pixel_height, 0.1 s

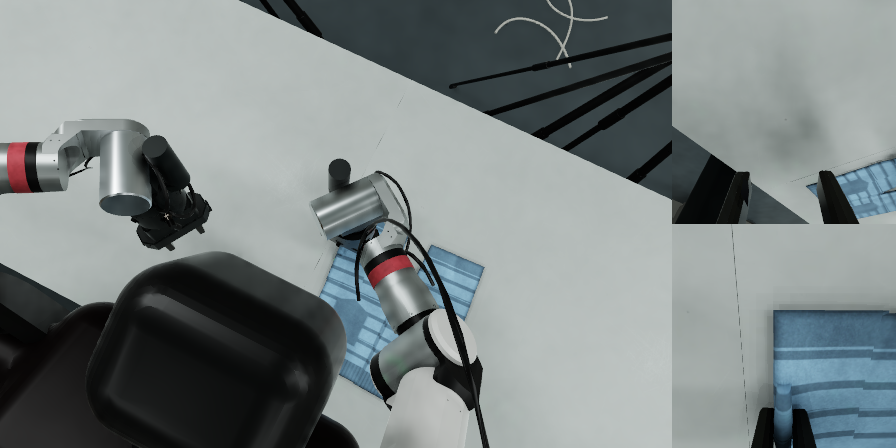R 19 1107 207, 6 99 13, 90 0 -43, 11. L -267 983 196, 1 100 0, 84 -1 54, 44. Camera 1131, 0 98 21, 100 0 0

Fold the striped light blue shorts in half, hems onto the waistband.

R350240052500500500489 L185234148
